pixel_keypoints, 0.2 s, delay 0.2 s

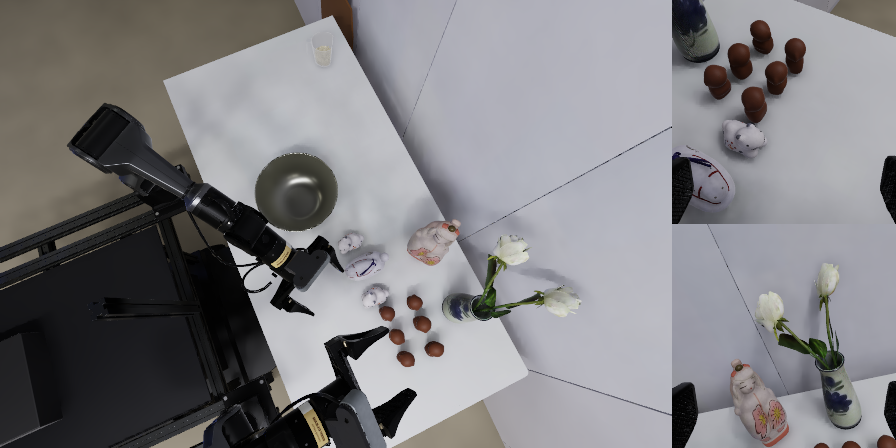R 84 207 516, 83 -39 40, 39 92 8, 99. L -26 134 720, 62 57 54, -57 80 -19, 98. Camera 953, 0 -23 -97

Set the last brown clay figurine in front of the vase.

done
